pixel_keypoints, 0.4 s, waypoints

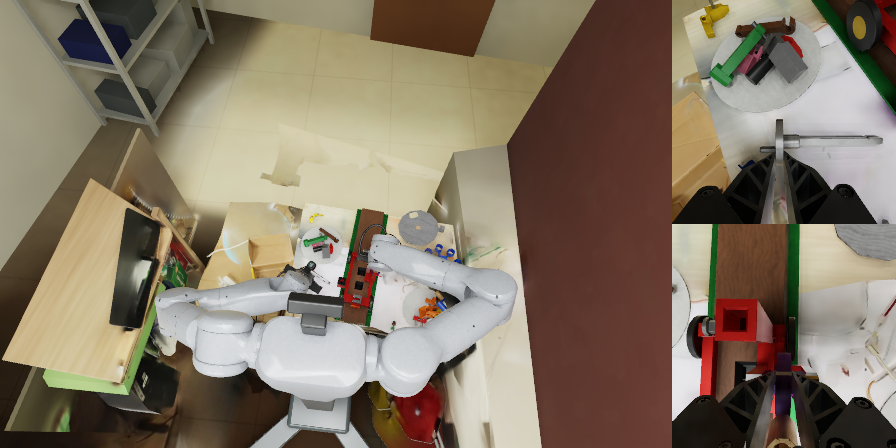R 141 137 1358, 4 22 97, 98 19 -8, 11. L -101 180 1383, 12 -8 99, 83 55 -6, 5. Camera 1355, 2 -48 -88

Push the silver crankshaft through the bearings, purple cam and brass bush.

R543552500538557500543559500 L465589505474579505470576505
